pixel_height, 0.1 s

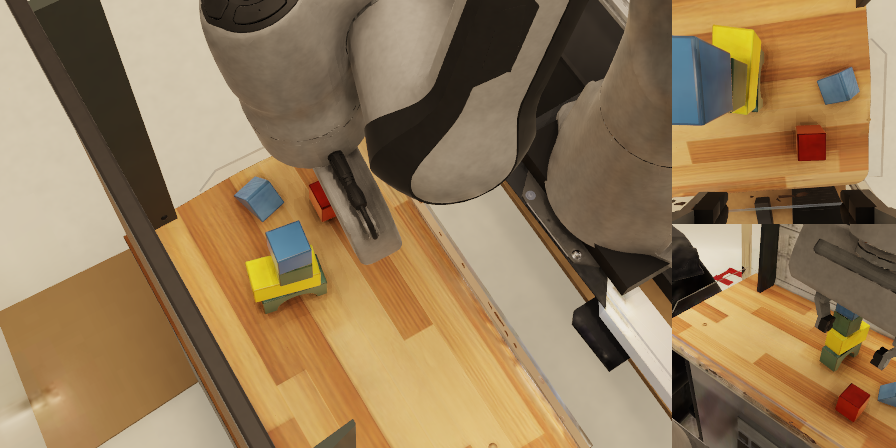R 4 744 374, 18 98 4, -41 4 91, 63. Camera 851, 0 91 41, 100 0 0

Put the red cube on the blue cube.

R330180056498494512498
